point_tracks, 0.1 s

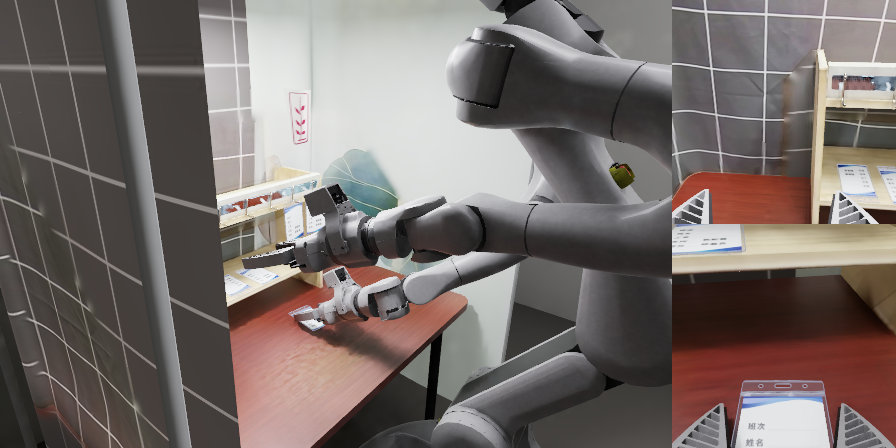R -73 245 1226, -57 25 78, 75 -23 62, 74. L -130 58 821, -77 16 62, 57 -26 78, 78. Camera 668, 0 -94 -34
0: (334.0, 307.6, 1.132)
1: (296.0, 318.0, 1.198)
2: (322.7, 306.3, 1.255)
10: (313.7, 246.8, 0.747)
11: (283.4, 247.3, 0.860)
12: (246.8, 264.0, 0.783)

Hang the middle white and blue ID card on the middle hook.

0: (334.1, 307.6, 1.132)
1: (296.9, 317.8, 1.199)
2: (322.1, 306.6, 1.254)
10: (313.7, 246.8, 0.747)
11: (283.6, 247.3, 0.860)
12: (246.6, 264.1, 0.782)
